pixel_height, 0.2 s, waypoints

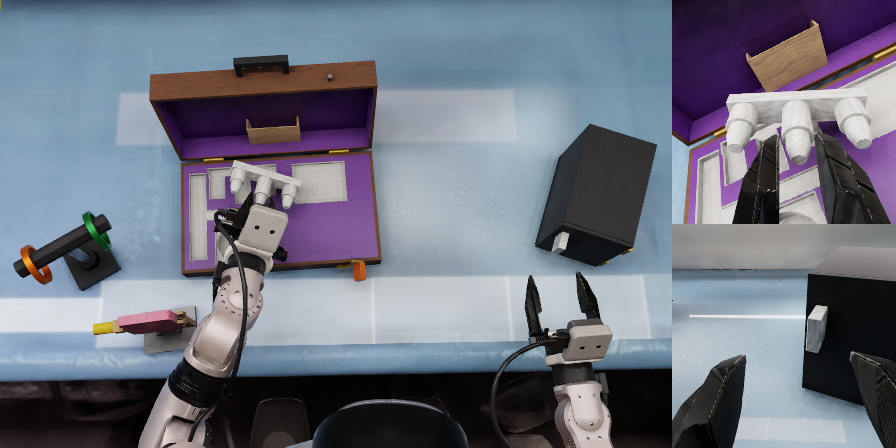R 293 843 152, -6 8 99, 100 0 6, 59. L -107 859 269, 7 43 90, 93 29 -21, 20. Camera 940, 0 96 27, 100 0 0

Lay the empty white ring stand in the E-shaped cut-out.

R556282097500500500501 L252197078504487489480
